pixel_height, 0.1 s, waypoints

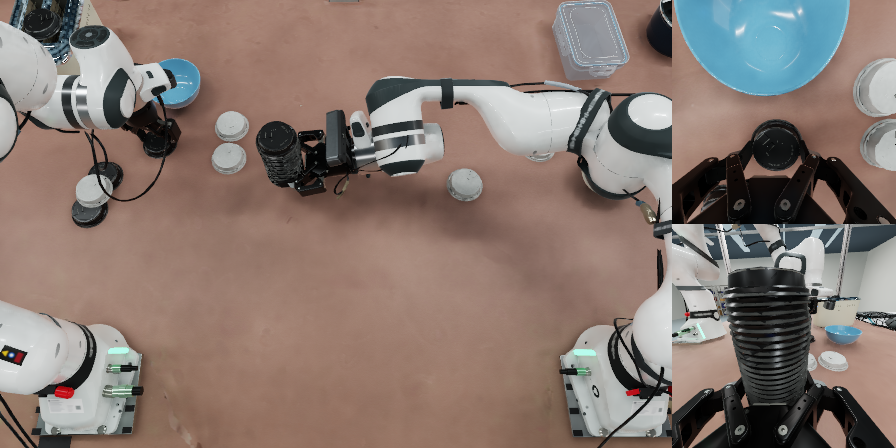R -135 953 507, -97 26 -1, -1 1 100, 84. L -444 1023 616, 0 100 0, 97 0 -25, 74. Camera 1034, -1 93 36, 100 1 0

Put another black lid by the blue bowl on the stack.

R280167080501499500488 L154131062499500500460
